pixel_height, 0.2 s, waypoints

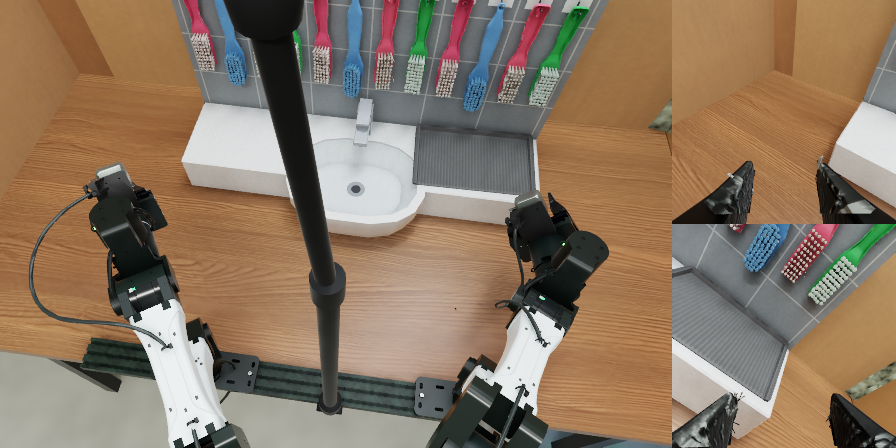R 356 742 480, 7 17 98, 78 -62 6, 48. L -371 696 478, -44 26 86, 89 0 45, 40. Camera 981, 0 86 51, 100 0 0

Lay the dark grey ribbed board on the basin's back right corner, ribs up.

R538209232499504505501 L122193284500500500501
